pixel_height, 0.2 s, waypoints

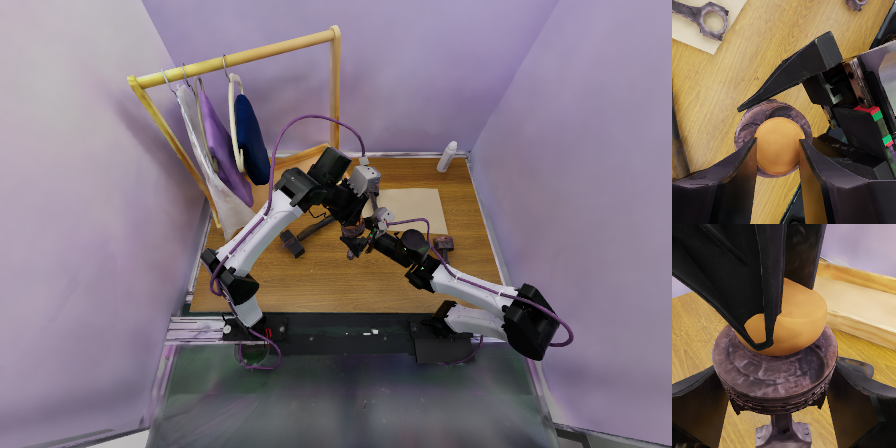R 44 735 392, -82 -2 57, 57 1 82, 70. L 53 671 394, 67 72 17, 46 -22 -86, 31. Camera 976, 0 87 49, 100 0 0

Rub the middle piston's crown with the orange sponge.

R351228249503500503460 L353219306499499502469
